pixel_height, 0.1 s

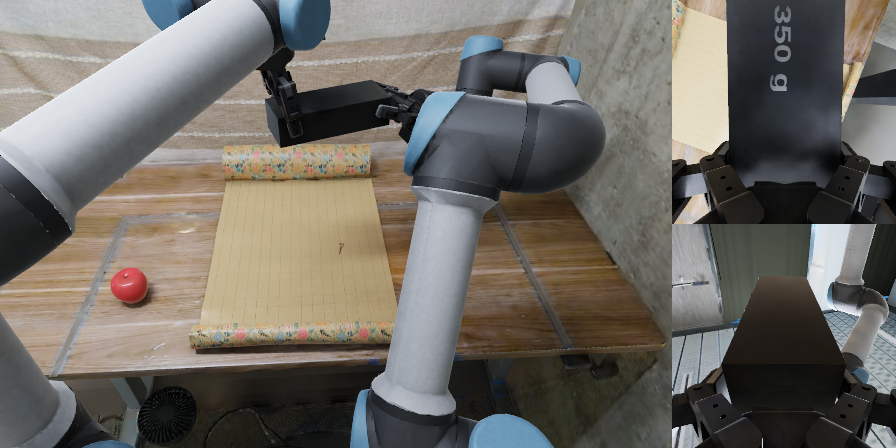R 59 376 758, -87 -34 -36, 38 0 -92, 85. L -83 382 698, 16 99 7, 39 0 -92, 74. Camera 817, 0 67 75, 100 0 0

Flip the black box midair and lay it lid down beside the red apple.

R368099444500500500466 L288119435500500500477
